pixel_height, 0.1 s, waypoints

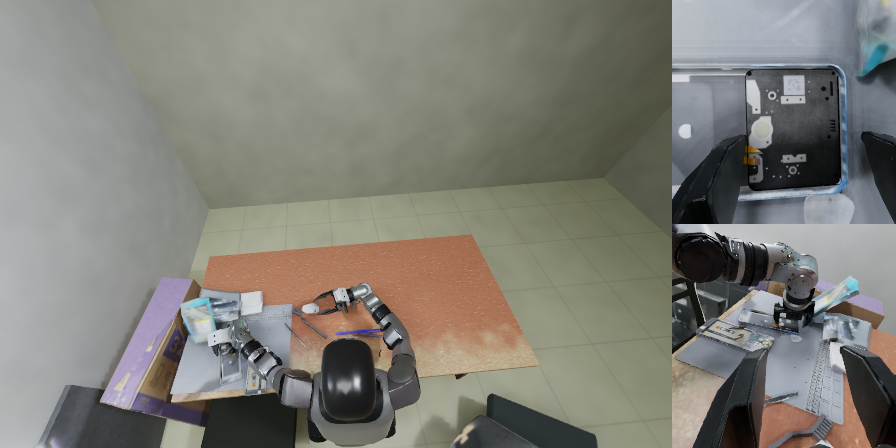R -94 920 395, -95 10 -29, -30 -25 92, 42. L -451 1101 328, -46 89 -2, -28 -13 95, 65. Camera 1121, -2 76 65, 100 3 0

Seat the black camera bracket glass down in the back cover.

R318307201500500500501 L230343021500498501499
